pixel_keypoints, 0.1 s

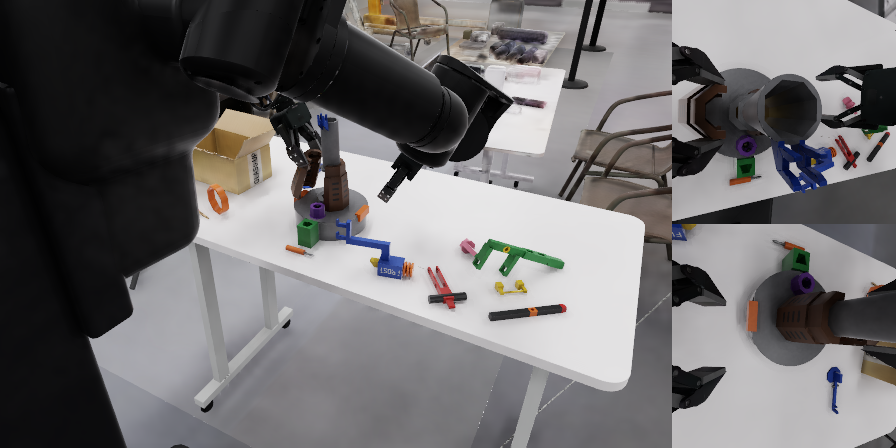R 121 -78 1129, -39 58 71, 45 -55 70, 68. L -59 -154 1158, 43 86 27, -49 47 -73, 60. Camera 631, -1 -85 -52

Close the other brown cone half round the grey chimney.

R580394500545464498561433502 L452331501471408514479398488
